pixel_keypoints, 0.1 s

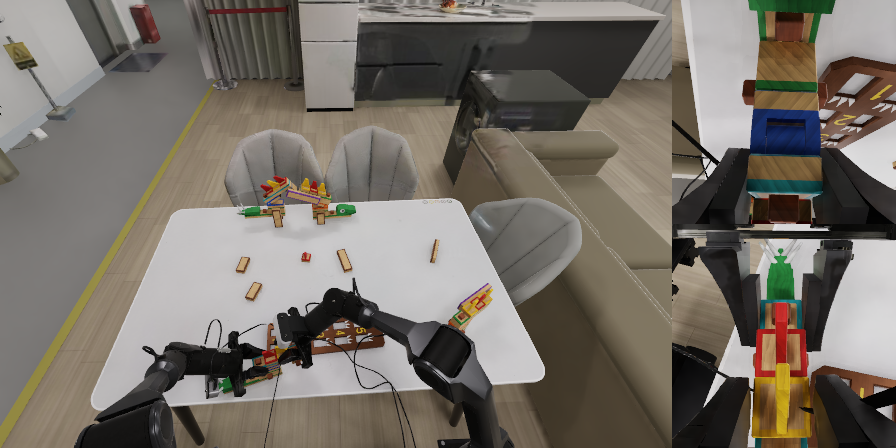R -138 324 777, -68 65 34, -33 -68 65, 31. L -193 361 789, 66 32 67, -32 -69 65, 31. Camera 907, 0 -69 -72

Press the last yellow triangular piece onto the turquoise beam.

R477652502447696515446684489 L384705500426701487427712513
